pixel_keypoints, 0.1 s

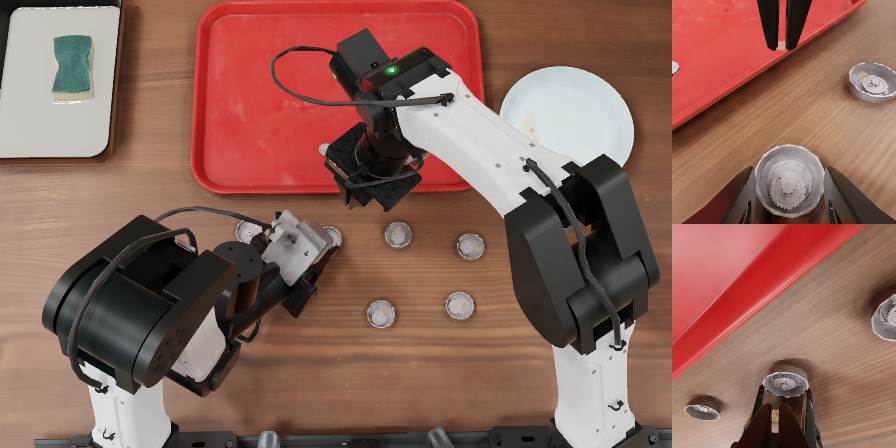R 22 -30 897, -27 46 85, 71 69 -15, 5. L -19 26 928, 63 -47 62, 70 68 -21, 34. Camera 913, 0 -30 -95

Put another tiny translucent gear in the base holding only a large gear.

R536409508500481503511497503 L422601500499549500472511499
